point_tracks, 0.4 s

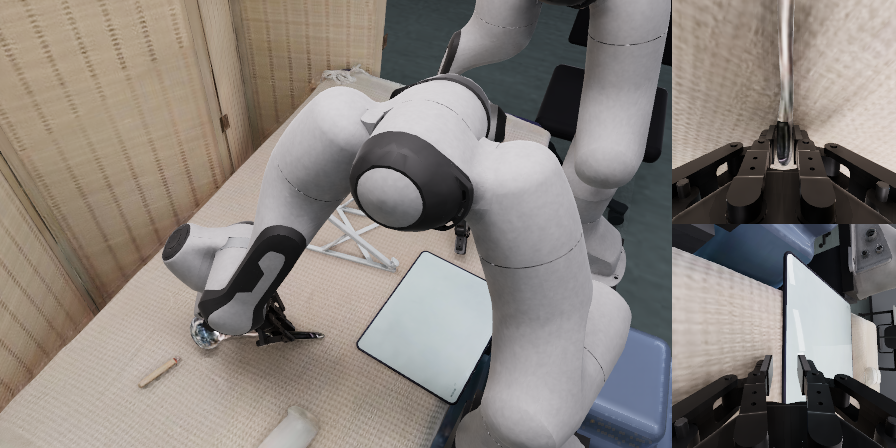R 283 49 1178, -13 99 -8, -33 -12 -94, 25. L -101 216 1047, 48 57 67, -1 -75 66, 15. Camera 959, 0 -65 -76
0: (466.9, 193.4, 1.188)
1: (461.9, 246.2, 1.199)
2: (459.8, 244.6, 1.158)
10: (251.3, 303.1, 0.967)
11: (286.5, 323.7, 1.059)
12: (285.6, 339.0, 1.036)

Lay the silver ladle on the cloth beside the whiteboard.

0: (467.0, 193.5, 1.188)
1: (461.9, 246.3, 1.199)
2: (459.8, 244.7, 1.158)
10: (249.6, 293.4, 0.942)
11: (285.7, 318.7, 1.029)
12: (285.1, 327.6, 1.016)
